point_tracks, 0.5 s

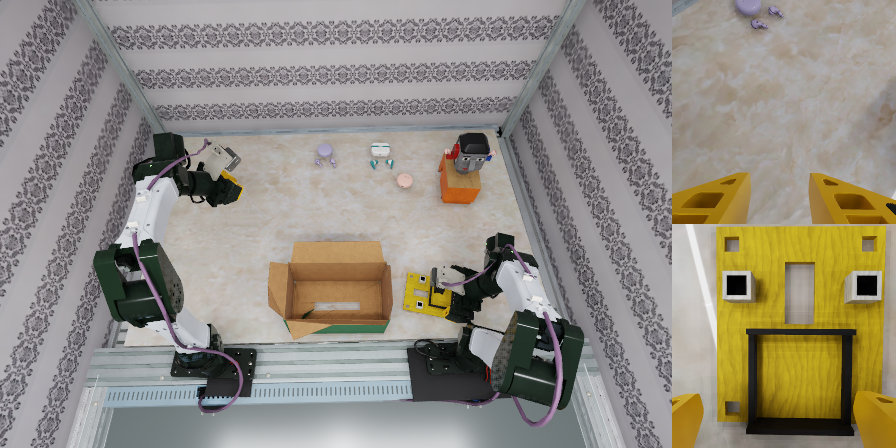R 287 189 939, -40 40 82, 20 -84 51, 77. L -254 -98 929, 57 -5 82, 67 60 -43, 29. Camera 956, -1 -49 -87
0: (482.5, 285.3, 0.840)
1: (447.3, 315.8, 0.914)
2: (449.1, 280.4, 0.964)
10: (193.6, 183.6, 0.831)
11: (241.2, 191.0, 0.918)
12: (230.6, 180.1, 0.939)

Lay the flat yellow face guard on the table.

0: (476.8, 285.4, 0.860)
1: (442.0, 313.8, 0.937)
2: (444.7, 278.9, 0.983)
10: (193.6, 183.6, 0.831)
11: (241.3, 191.1, 0.918)
12: (230.4, 180.0, 0.940)
